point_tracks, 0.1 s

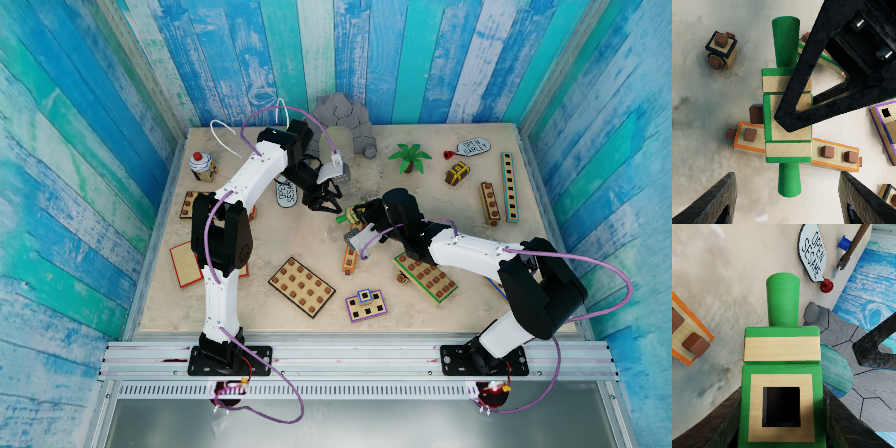R 61 -29 953, -57 -27 78, -50 -63 -59, 31. L 5 -55 936, 71 50 50, -3 72 -69, 54. Camera 943, -2 -49 -87
0: (391.6, 225.4, 0.860)
1: (364.3, 219.1, 0.968)
2: (355.1, 206.4, 0.938)
10: (302.3, 175.5, 0.876)
11: (337.3, 212.6, 0.910)
12: (338.2, 192.7, 0.962)

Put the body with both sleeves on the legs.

0: (391.6, 225.4, 0.860)
1: (361.5, 215.3, 0.959)
2: (357.9, 210.3, 0.947)
10: (298.2, 175.6, 0.876)
11: (333.5, 213.1, 0.908)
12: (334.5, 193.2, 0.961)
